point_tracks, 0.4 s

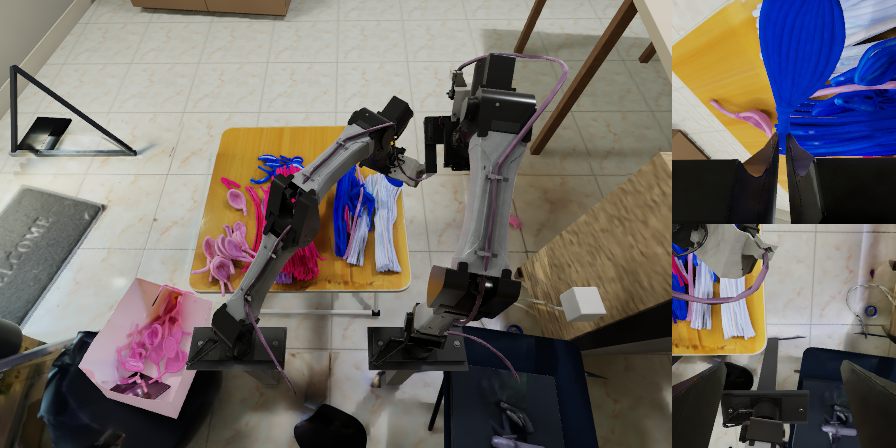R 230 -108 735, 2 1 100, 100 -2 -2, 87. L 102 -163 1001, 24 20 95, -48 88 -6, 5. Camera 914, -2 -50 -87
0: (473.1, 158.2, 0.615)
1: (425.1, 170.1, 0.737)
2: (479.4, 169.1, 0.734)
10: (366.9, 145.9, 0.887)
11: (371.7, 167.6, 1.000)
12: (376.0, 159.7, 1.002)

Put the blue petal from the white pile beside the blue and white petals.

0: (473.1, 158.2, 0.615)
1: (425.0, 170.0, 0.737)
2: (479.4, 169.0, 0.734)
10: (366.3, 143.4, 0.875)
11: (372.6, 163.9, 0.989)
12: (376.2, 157.1, 0.989)
